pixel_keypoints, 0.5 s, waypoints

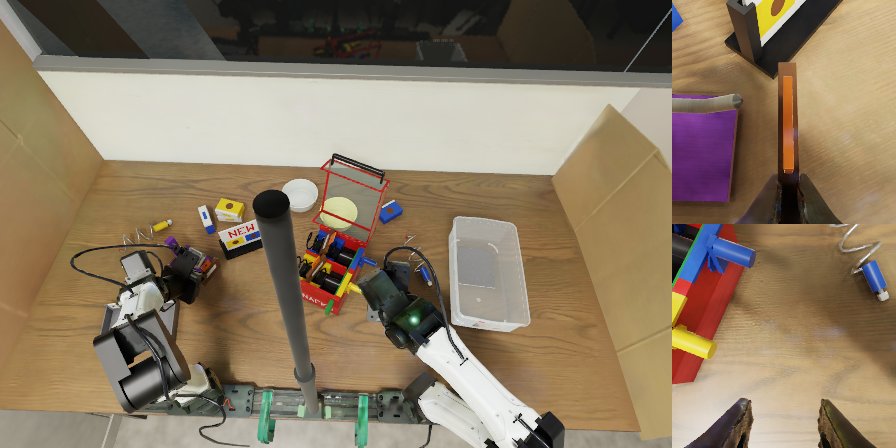R 124 175 865, 5 -3 100, 99 9 -5, 33. L -365 144 1001, 32 -10 94, 88 39 -26, 9. Camera 1008, 2 -54 -84

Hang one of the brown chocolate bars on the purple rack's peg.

R558631500539609500565612500 L332591493368574494362569491
